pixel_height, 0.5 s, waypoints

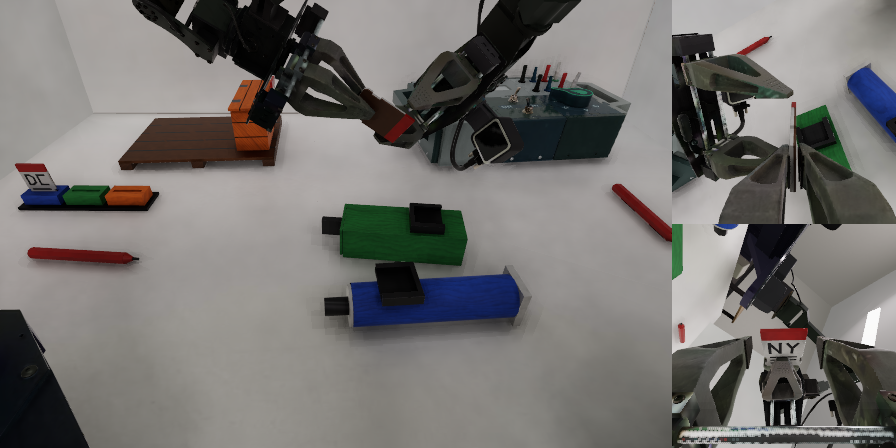R 65 161 401, -65 2 -76, 46 -78 -42, 56. L 25 144 395, 86 50 -4, -26 37 -89, 3. Camera 324, -1 60 80, 100 1 0

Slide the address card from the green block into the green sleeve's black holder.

R399121162500500501497 L362106180500500500497
